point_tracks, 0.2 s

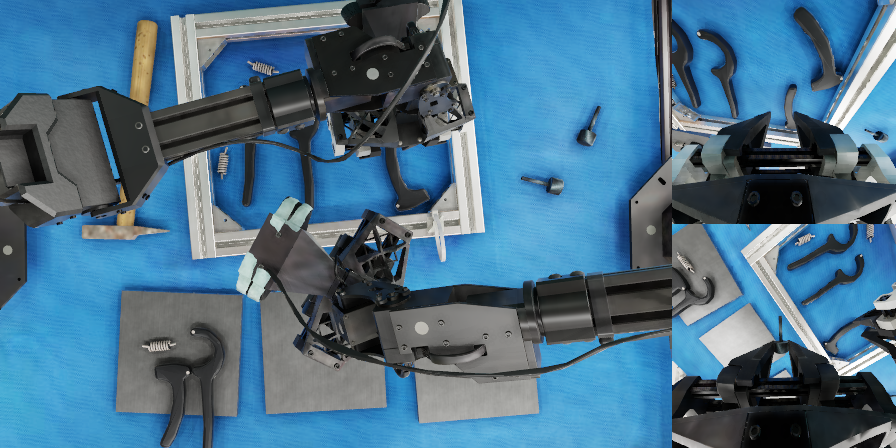R -4 52 710, -27 -12 96, 48 -88 2, 18. L 62 -96 776, -8 21 98, 97 -19 12, 33. Camera 836, 1 -3 -100
0: (367.2, 298.1, 0.596)
1: (323.8, 287.9, 0.710)
2: (340.4, 257.1, 0.711)
10: (407.7, 103.7, 0.659)
11: (410.5, 138.8, 0.779)
12: (367.3, 146.9, 0.773)

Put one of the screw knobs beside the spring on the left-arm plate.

0: (329.0, 318.4, 0.579)
1: (288.3, 302.7, 0.691)
2: (295.5, 284.9, 0.692)
10: (425.0, 108.7, 0.647)
11: (427.5, 143.5, 0.767)
12: (383.9, 151.8, 0.762)
